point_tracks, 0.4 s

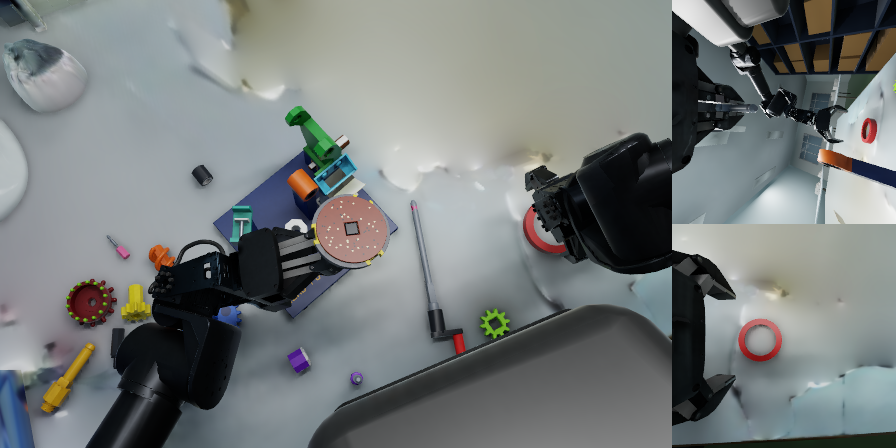R 333 -6 860, 15 17 97, 40 89 -21, 107. L 8 25 635, 92 -28 -29, -17 -92 36, 11. Camera 907, 0 -25 -97
0: (569.5, 204.9, 0.743)
1: (530.0, 184.7, 0.873)
2: (568.9, 257.0, 0.846)
10: (252.1, 272.0, 0.670)
11: (340.5, 232.9, 0.641)
12: (345.2, 258.1, 0.630)

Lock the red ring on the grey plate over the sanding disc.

0: (568.3, 208.9, 0.768)
1: (534.6, 187.8, 0.898)
2: (571.3, 258.2, 0.870)
10: (252.1, 272.0, 0.670)
11: (341.3, 237.4, 0.639)
12: (344.3, 253.6, 0.632)
